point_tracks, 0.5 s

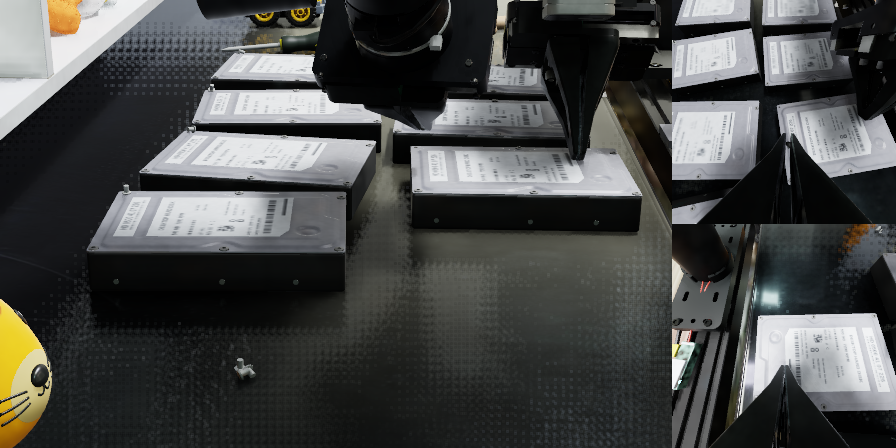R 164 -56 792, -7 94 -32, -100 -4 9, 0. L 56 -73 764, 19 44 88, 97 7 -24, 4. Camera 270, 0 -93 -36
0: (578.5, -15.4, 0.831)
1: (593.8, 141.6, 0.791)
2: (563.7, 140.7, 0.793)
10: (396.1, -1.0, 0.658)
11: (440.6, 111.9, 0.761)
12: (404.2, 110.2, 0.766)

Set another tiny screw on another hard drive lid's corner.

0: (580.6, -10.5, 0.833)
1: (597.6, 147.4, 0.795)
2: (567.7, 146.9, 0.797)
10: (385.7, -6.4, 0.658)
11: (429.4, 103.7, 0.762)
12: (397.9, 101.5, 0.768)
